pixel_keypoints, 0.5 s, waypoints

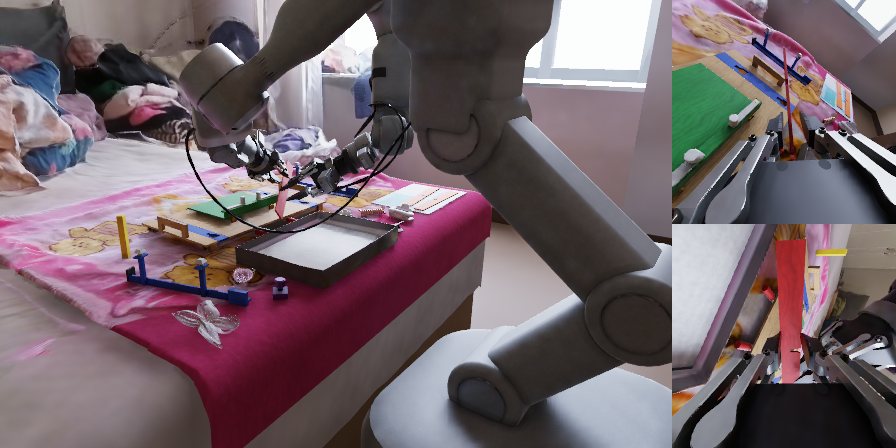R -123 -75 1327, -88 42 24, -48 -78 -41, 29. L -136 -116 1384, 39 28 88, 87 -42 -25, 22. Camera 466, 0 -94 -33

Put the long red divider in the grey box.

R493423500454464498447446502 L426410506453433508446438504
